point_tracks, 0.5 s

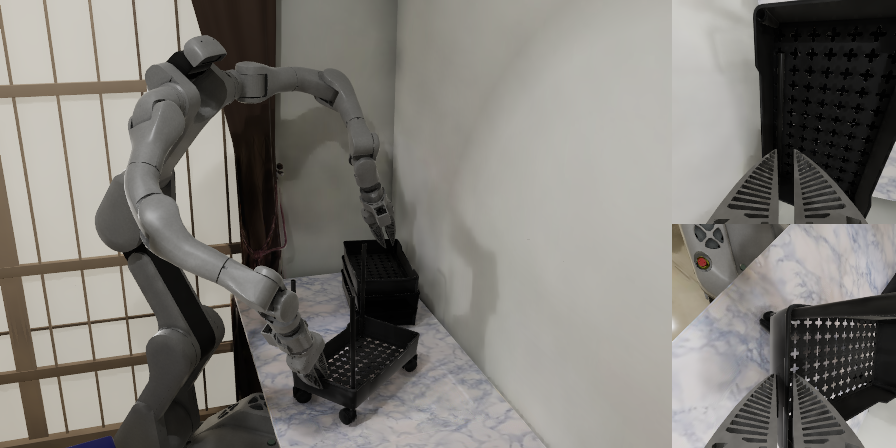R -39 394 1717, 28 67 69, 49 -72 49, 18. L 172 61 2272, 27 73 63, -93 37 -3, 17. Camera 1061, 0 -94 -34
0: (305.6, 355.0, 1.635)
1: (316.9, 386.8, 1.708)
2: (324.4, 374.3, 1.727)
10: (379.2, 215.7, 2.196)
11: (382.5, 244.3, 2.271)
12: (392.7, 240.2, 2.272)

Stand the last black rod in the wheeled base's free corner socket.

0: (305.7, 355.0, 1.635)
1: (317.2, 386.3, 1.709)
2: (324.1, 374.8, 1.726)
10: (384.3, 223.9, 2.237)
11: (388.2, 250.6, 2.316)
12: (398.4, 246.3, 2.316)
